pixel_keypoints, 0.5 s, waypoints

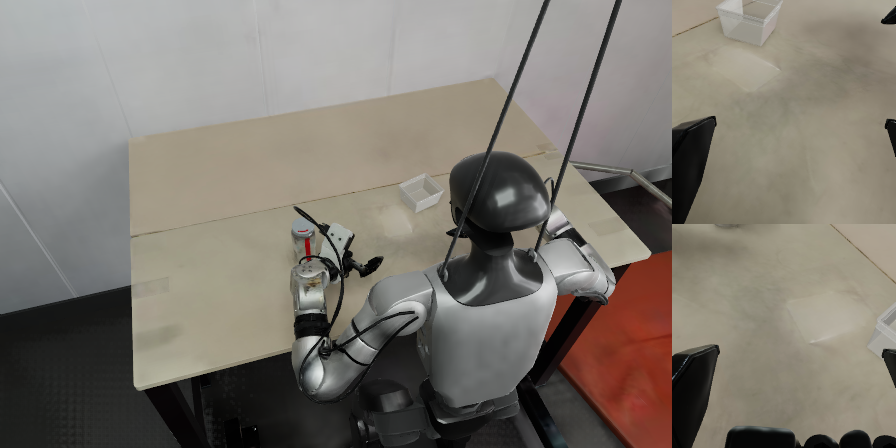R 266 -17 1142, -88 12 47, 21 -78 59, 85. L 59 55 1074, 67 -31 67, 73 42 -54, 86. Camera 944, 0 -67 -74

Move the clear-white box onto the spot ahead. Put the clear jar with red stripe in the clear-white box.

R648472511593489542608452524 L478604493528565510484541490
